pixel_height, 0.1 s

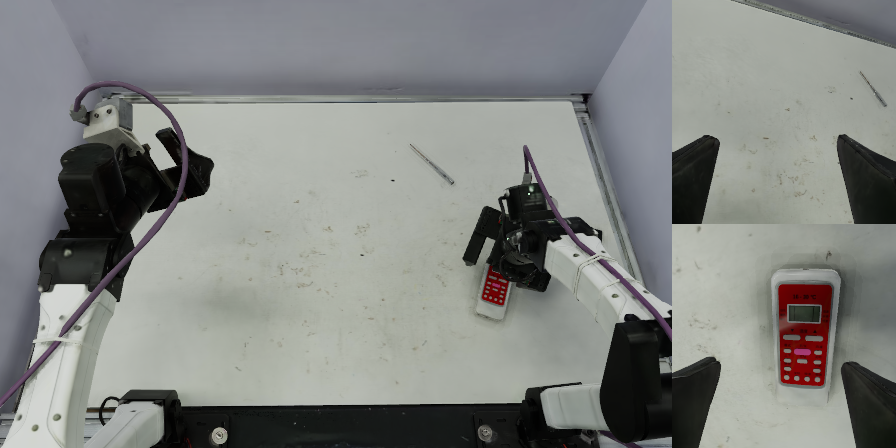R 294 884 434, 5 91 41, 92 12 -38, 90. L -238 645 484, 17 33 93, 91 -41 -2, 90. Camera 947, 0 86 51, 100 0 0

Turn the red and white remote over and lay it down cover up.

R498269061500502498500 L179169302
